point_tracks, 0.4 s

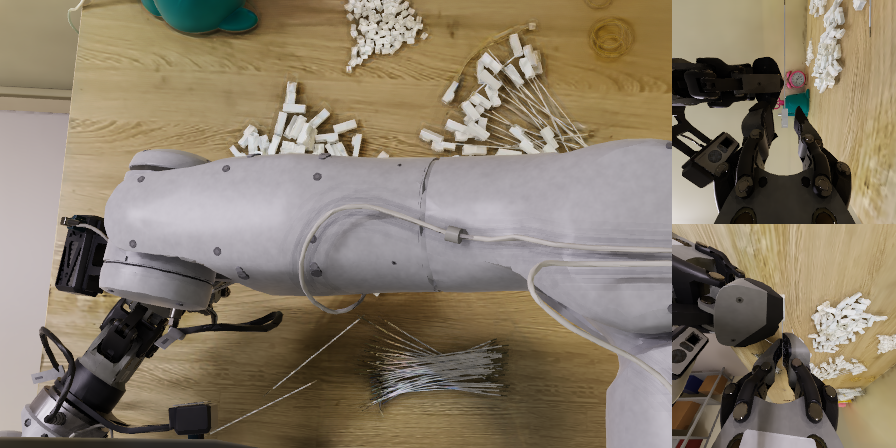R -116 47 850, -1 17 98, 17 -97 17, 0. L -159 54 859, 58 -80 14, 0 17 98, 22. Camera 965, 0 -18 -98
0: (198.4, 254.9, 0.732)
1: (214.9, 282.4, 0.848)
2: (218.8, 262.1, 0.852)
10: (98.2, 379.9, 0.842)
11: (177.9, 281.2, 0.880)
12: (170.3, 276.4, 0.838)

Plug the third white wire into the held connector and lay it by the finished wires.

0: (200.4, 254.6, 0.733)
1: (217.9, 282.3, 0.849)
2: (221.8, 262.1, 0.853)
10: (96.7, 379.1, 0.843)
11: (175.9, 280.1, 0.883)
12: (167.3, 274.7, 0.837)
